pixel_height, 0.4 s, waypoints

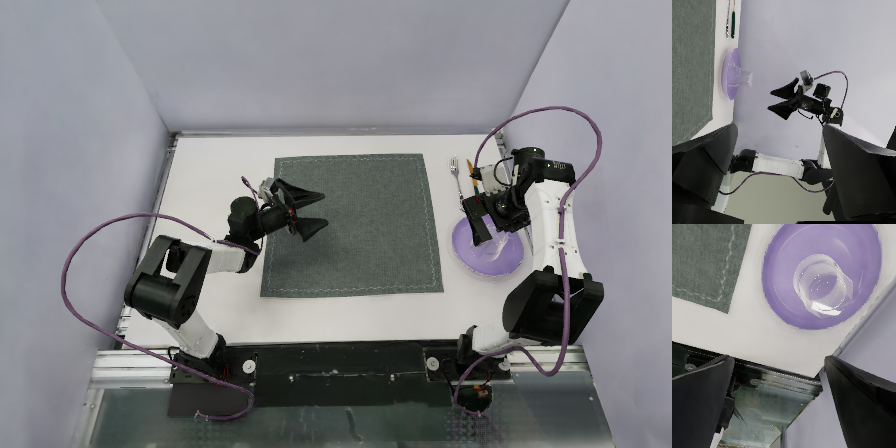R 376 768 432, -8 97 22, 92 -1 38, 91. L -38 766 492, 85 5 52, -6 -98 19, 92. Camera 957, 0 86 51, 100 0 0

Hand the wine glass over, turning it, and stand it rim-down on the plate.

R489229194505501504501 L320210191499499501500
